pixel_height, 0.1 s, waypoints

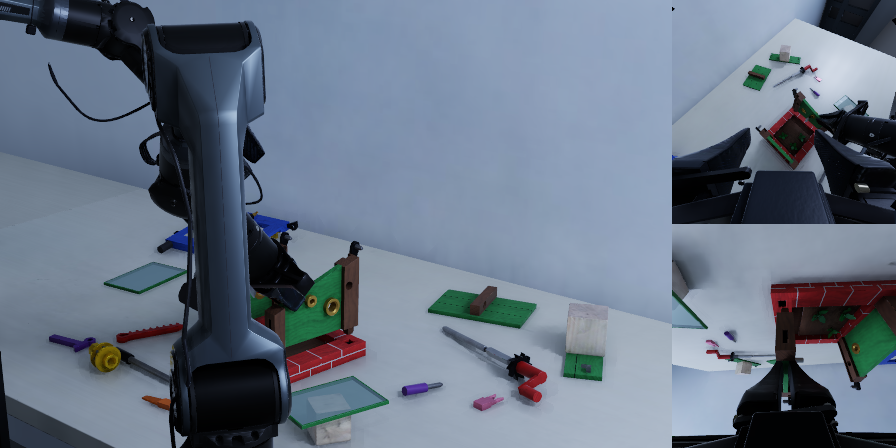R -54 476 1187, 48 77 42, -65 -1 76, 8. L -113 335 1307, 67 74 -7, -10 0 -99, 87. Camera 577, 0 31 95, 100 0 0

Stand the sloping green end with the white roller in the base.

R292302099500500498492 L247160242500500500499
